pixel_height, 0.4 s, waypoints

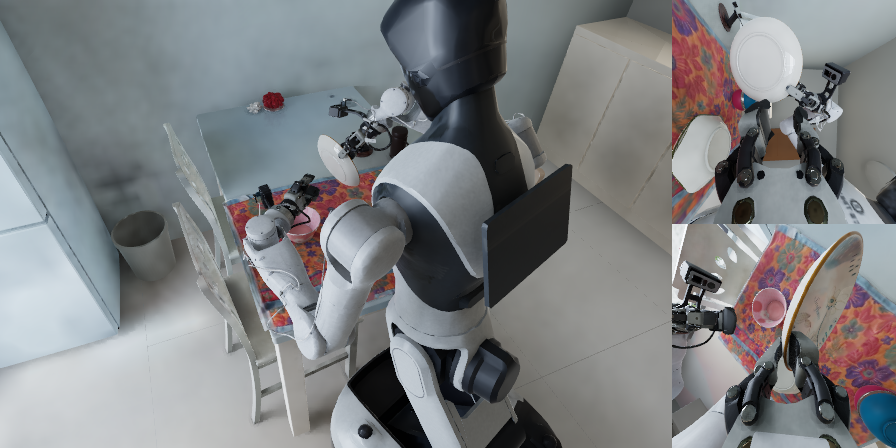R 18 780 1120, -66 75 1, 40 34 85, 8. L -75 803 1013, 46 -5 88, -8 -100 -1, 30. Camera 1054, 0 69 72, 100 0 0

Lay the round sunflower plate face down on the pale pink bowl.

R336154287469511513492 L307166314501500501501
